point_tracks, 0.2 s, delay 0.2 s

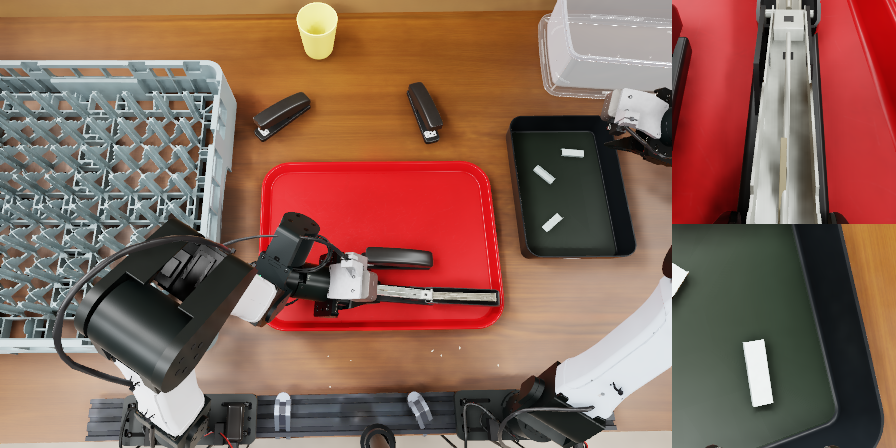R 455 -145 747, -32 -6 95, 25 -97 3, 33. L 60 113 771, 88 21 43, -8 95 -30, 29. Camera 785, 0 -31 -95
0: (693.7, 123.8, 0.634)
1: (612.1, 150.5, 0.746)
2: (619.7, 119.4, 0.748)
10: (306.6, 280.5, 0.720)
11: (370.9, 306.2, 0.764)
12: (372.4, 277.2, 0.779)

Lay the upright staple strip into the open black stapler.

0: (656.4, 99.8, 0.687)
1: (602.1, 146.9, 0.797)
2: (601.8, 119.8, 0.809)
10: (306.1, 281.4, 0.721)
11: (370.6, 299.2, 0.768)
12: (371.4, 287.3, 0.774)
